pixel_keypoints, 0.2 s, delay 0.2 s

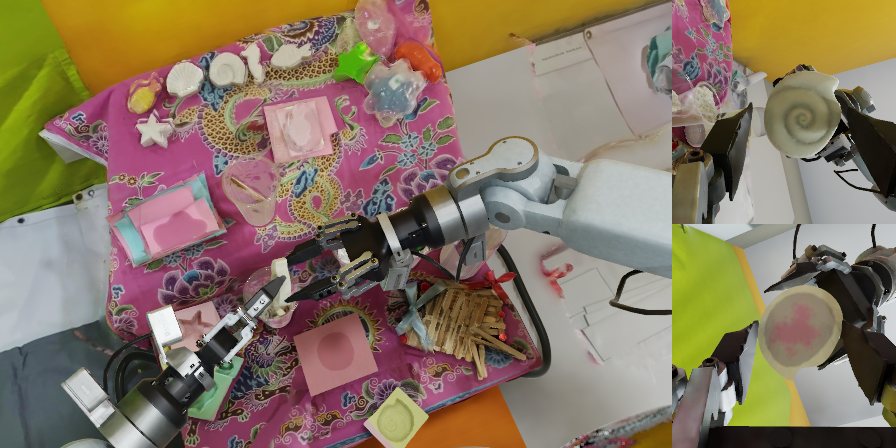R -58 68 806, -92 39 2, 27 69 -67, 52. L -74 74 802, 64 -67 37, 28 -25 -93, 59. Camera 1062, 0 -40 -91

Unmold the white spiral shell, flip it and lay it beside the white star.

R544527500447558496458614505 L368704500445587514435599488
